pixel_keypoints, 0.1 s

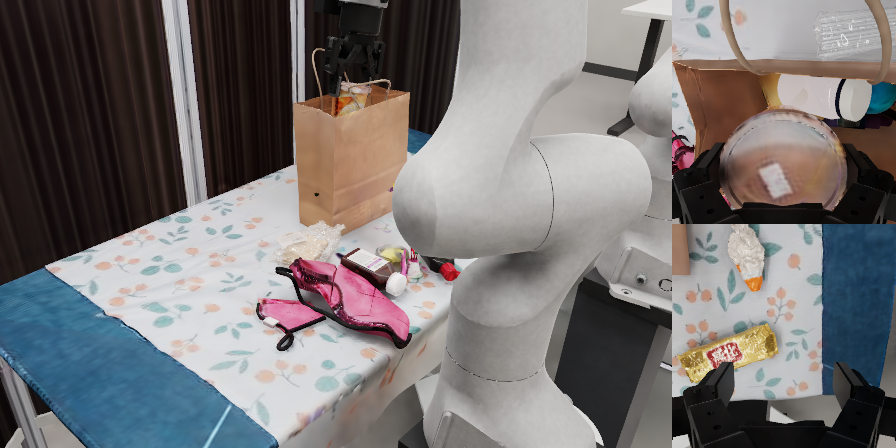R 328 -348 1237, 0 87 50, 71 -35 61, 67. L 26 -251 1134, -14 93 34, 69 -15 70, 74. Camera 616, 1 -87 -49

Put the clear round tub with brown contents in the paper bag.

R666158500646254500669243500 L524236518519332499500329523
